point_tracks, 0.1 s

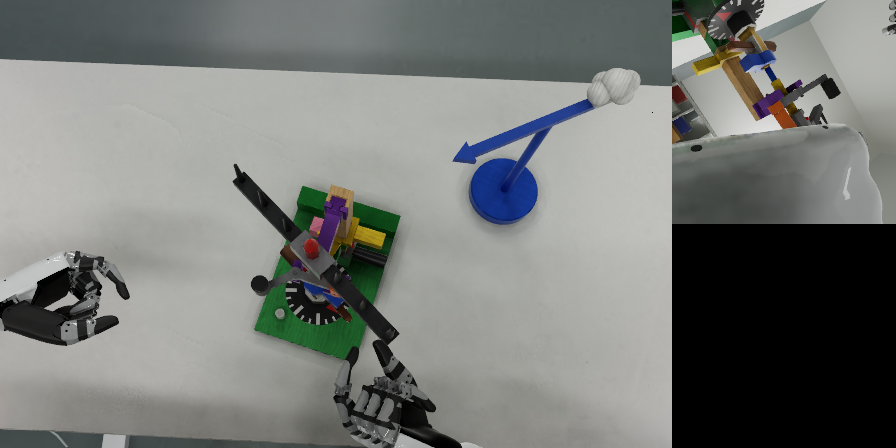R 30 124 697, -42 -81 40, -81 14 -57, 22, tips -42 132 183, -42 174 195, -48 131 147, -67 136 137, -87 143 129. L -230 89 738, 98 19 -11, 21 -79 58, 23, tips 18 112 196, 17 171 199, 28 130 154, 49 134 148, 71 139 144. Camera 956, 0 -30 -96
0: (421.8, 460.8, 0.649)
1: (381.6, 342.3, 0.709)
2: (348.9, 352.2, 0.685)
3: (-0.042, 0.132, 0.183)
4: (-0.042, 0.174, 0.195)
5: (-0.048, 0.131, 0.147)
6: (-0.067, 0.136, 0.137)
7: (-0.087, 0.143, 0.129)
10: (14.4, 285.5, 0.750)
11: (127.1, 290.3, 0.750)
12: (111.1, 325.3, 0.725)
13: (0.018, 0.112, 0.196)
14: (0.017, 0.171, 0.199)
15: (0.028, 0.130, 0.154)
16: (0.049, 0.134, 0.148)
17: (0.071, 0.139, 0.144)

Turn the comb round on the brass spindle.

0: (422.8, 456.6, 0.643)
1: (386.0, 337.2, 0.707)
2: (349.0, 346.2, 0.677)
4: (-0.043, 0.174, 0.195)
10: (14.4, 285.5, 0.750)
11: (128.2, 288.0, 0.752)
12: (110.0, 327.7, 0.723)
